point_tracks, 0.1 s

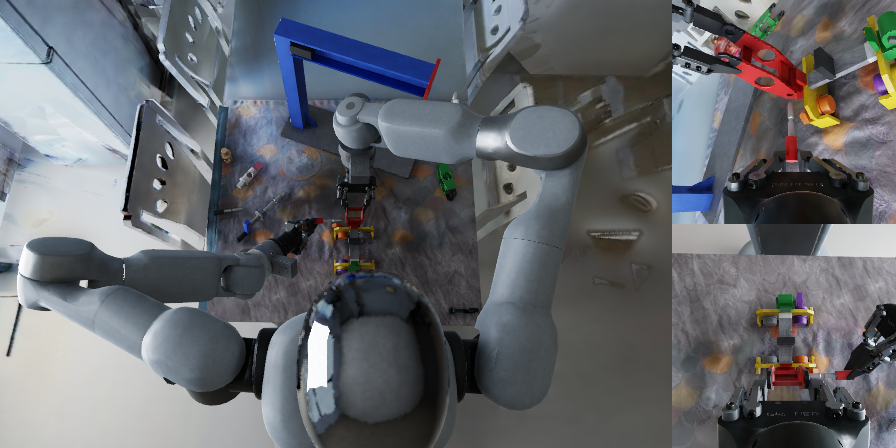R 49 -40 1127, 1 55 84, -100 0 1, 46. L -56 -5 1205, 51 -39 77, 1 89 45, 15. Camera 1217, -1 -31 -95
0: (357.0, 178.1, 1.026)
1: (368.5, 208.1, 1.126)
2: (342.5, 208.1, 1.127)
10: (289.3, 241.0, 1.113)
11: (315.6, 227.9, 1.213)
12: (315.1, 216.4, 1.198)

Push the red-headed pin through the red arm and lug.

0: (357.0, 178.1, 1.026)
1: (359.4, 208.2, 1.127)
2: (351.5, 208.2, 1.127)
10: (290.5, 240.8, 1.113)
11: (316.8, 225.2, 1.209)
12: (316.6, 218.6, 1.200)
